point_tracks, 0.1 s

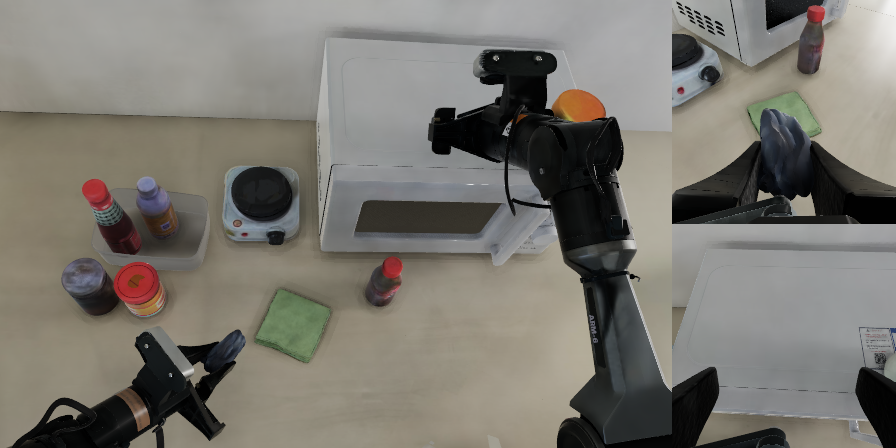R 181 -127 669, -14 -29 95, 99 -1 14, 98. L -164 190 727, 57 -25 78, 69 67 -29, 28. Camera 881, 10 -48 -87
0: (519.8, 137.8, 0.556)
1: (431.6, 125.0, 0.661)
2: (518.8, 126.4, 0.678)
10: (145.5, 403.6, 0.633)
11: (229.7, 372.2, 0.720)
12: (208.3, 346.5, 0.734)

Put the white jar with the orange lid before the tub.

0: (557.8, 134.3, 0.547)
1: (467.3, 119.8, 0.656)
2: (557.3, 127.1, 0.667)
10: (145.5, 403.6, 0.633)
11: (223.3, 364.5, 0.724)
12: (214.4, 353.9, 0.730)
